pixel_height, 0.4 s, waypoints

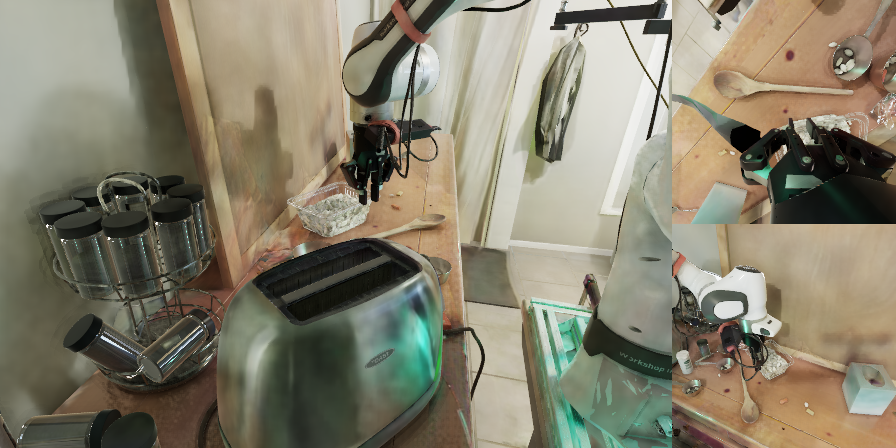R 69 326 818, 0 100 1, -85 0 -53, 29. Camera 405, -1 43 90, 100 2 0

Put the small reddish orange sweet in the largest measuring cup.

R391184076500498500500
